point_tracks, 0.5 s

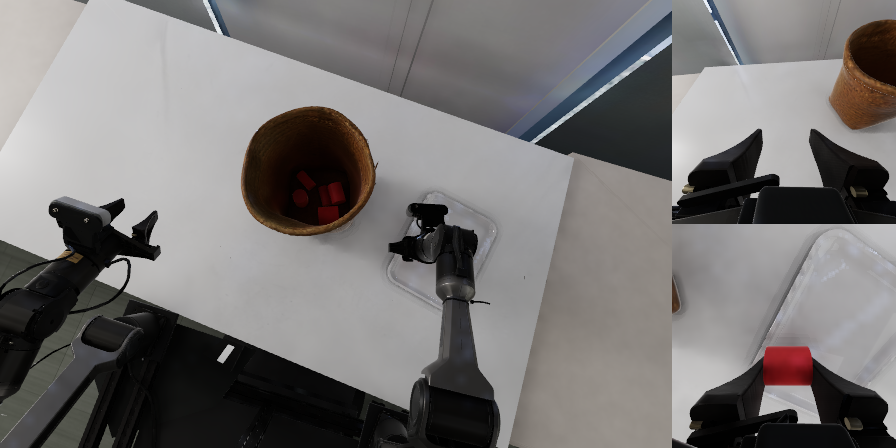R 194 61 791, -1 13 99, 100 2 1, 49. L -361 -23 614, 21 -64 74, 94 35 4, 62. Camera 843, 0 -20 -98
0: (434.6, 246.4, 0.672)
1: (404.6, 249.7, 0.791)
2: (433.9, 250.2, 0.791)
10: (87.3, 258.5, 0.525)
11: (158.7, 219.3, 0.616)
12: (115.5, 203.5, 0.612)

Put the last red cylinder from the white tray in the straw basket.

0: (432.8, 238.2, 0.545)
1: (399.4, 230.8, 0.664)
2: (427.3, 229.7, 0.666)
10: (87.3, 258.5, 0.525)
11: (158.8, 219.3, 0.616)
12: (115.4, 203.4, 0.612)
